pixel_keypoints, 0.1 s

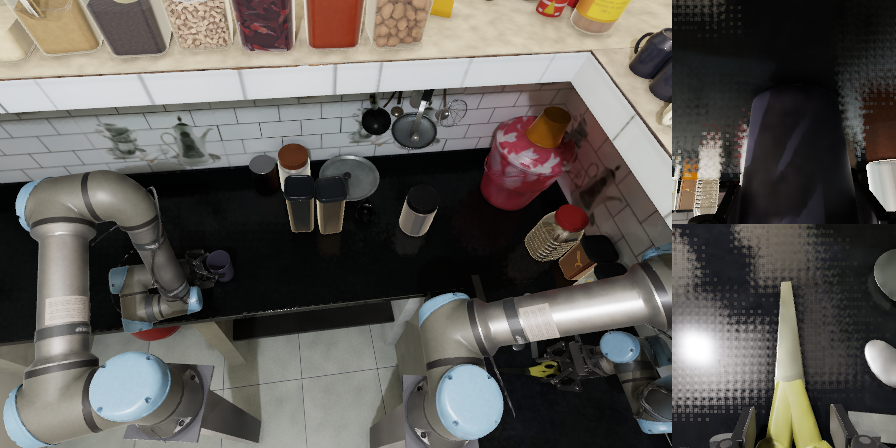R 643 456 1130, -59 43 68, 4 -83 55, 54. L -397 144 1242, 76 -6 64, -46 -75 48, 73. Camera 1199, 3 -55 -84

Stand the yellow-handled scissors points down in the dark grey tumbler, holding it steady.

R744708501708739498700698503 L349570500383553492387572508
